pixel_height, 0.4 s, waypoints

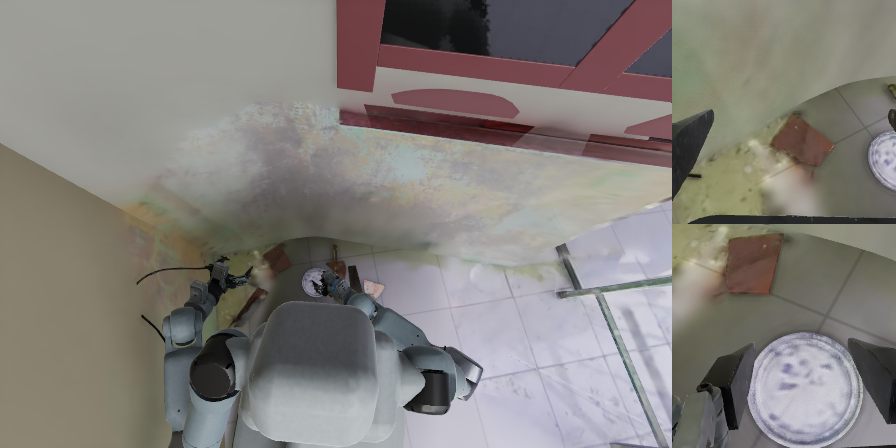R -64 1293 230, -53 70 48, 75 11 65, 60. L -333 1075 245, 27 61 74, 94 -2 -33, 101. Camera 1433, 1 94 34, 100 -1 0

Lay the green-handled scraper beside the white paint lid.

R339281113483553497501
